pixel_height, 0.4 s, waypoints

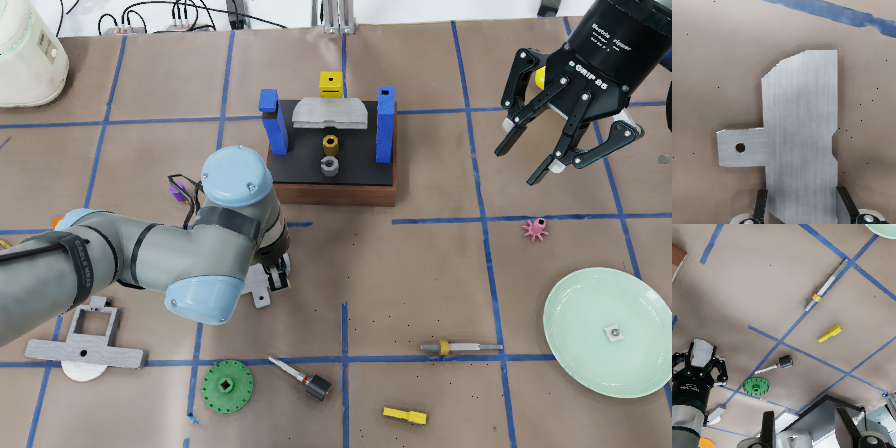R 171 451 279, -42 84 -35, 61 -2 -79, 43. L -140 791 289, 0 100 0, -29 0 96, 48. Camera 802, -5 91 42, 100 5 0

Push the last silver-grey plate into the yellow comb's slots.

R522161351500500500501 L273240094501494500488
